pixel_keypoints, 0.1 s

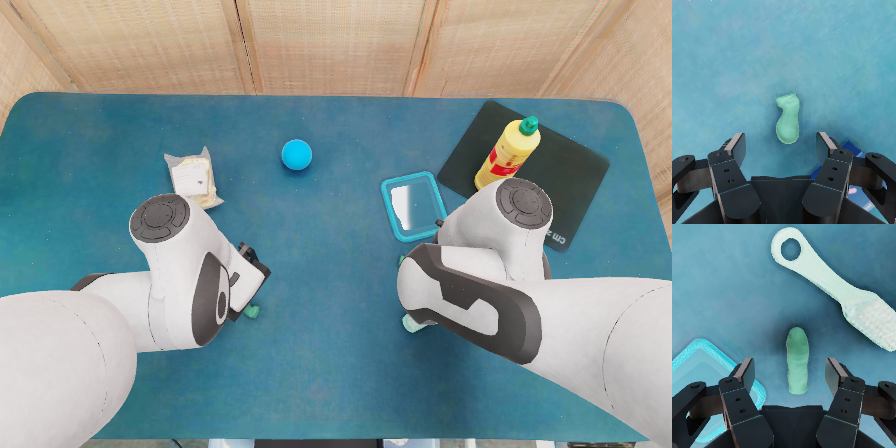R 176 69 841, -13 29 95, -45 84 -32, 63. L -178 124 816, 7 40 91, -55 78 -30, 63. Camera 857, 2 -36 -93

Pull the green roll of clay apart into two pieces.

R634518403615508423593587409 L368558396371634403410556417
